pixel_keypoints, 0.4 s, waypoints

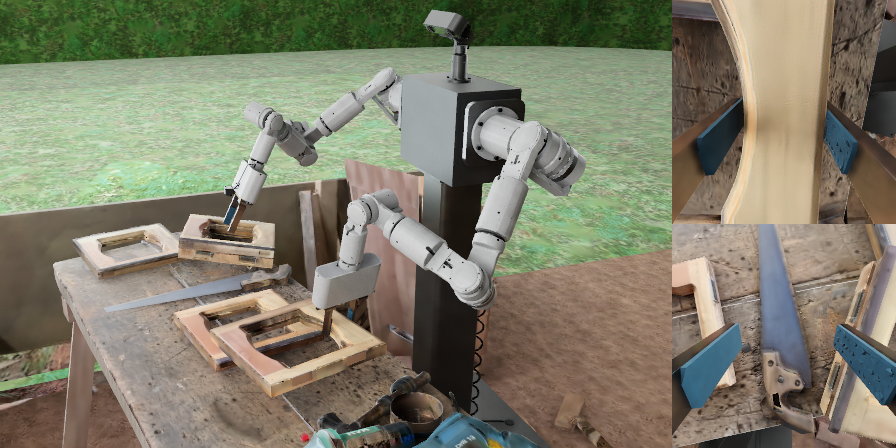R -302 0 2108, -41 90 14, -31 -28 91, 72. L 5 240 1730, -14 83 54, 82 -21 53, 56. Camera 913, 0 -94 -34

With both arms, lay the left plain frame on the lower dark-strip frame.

R424464429413533427401520423 L497567556496621547484627559
